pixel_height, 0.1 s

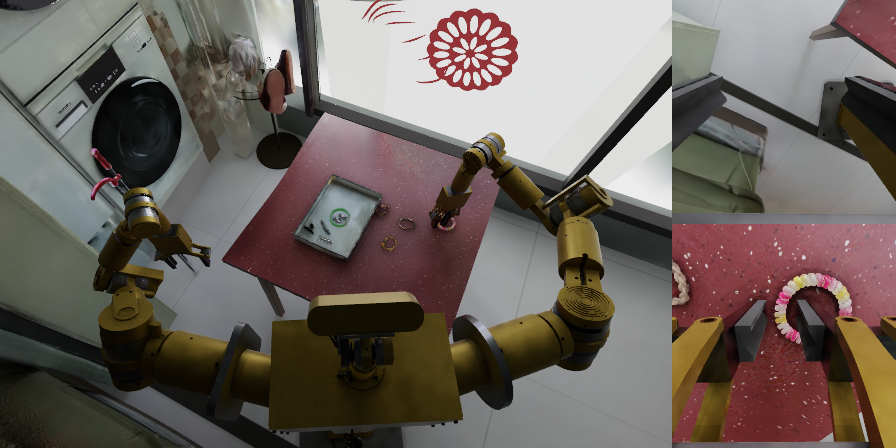R 357 1202 680, -2 100 4, 97 1 25, 27. L -466 1127 486, 1 100 -2, 100 -1 6, 91. Camera 1217, -1 87 49, 100 1 0

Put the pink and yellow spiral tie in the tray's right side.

R439223013500500500494 L192266091500500500500
